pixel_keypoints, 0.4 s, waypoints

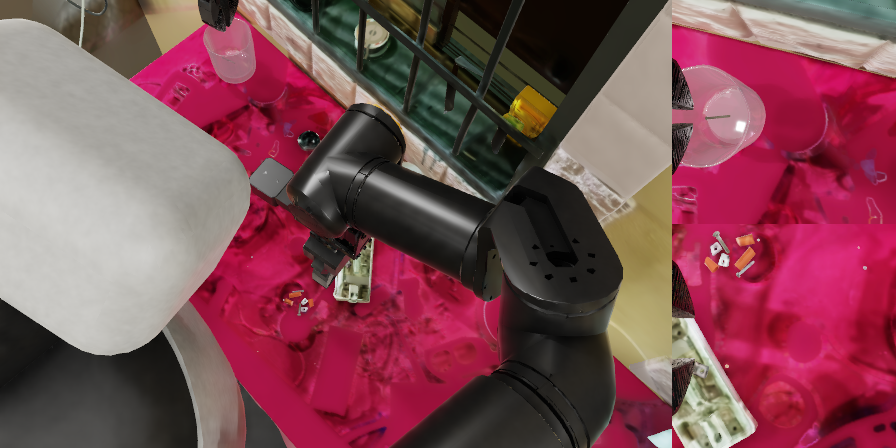R 0 69 925, 0 34 94, 59 -76 28, 28. L -190 -340 992, 0 35 94, -54 79 -29, 8. Camera 939, 0 -35 -94

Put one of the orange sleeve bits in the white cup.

R487559488486616487491568492 L375132500383212499395192501
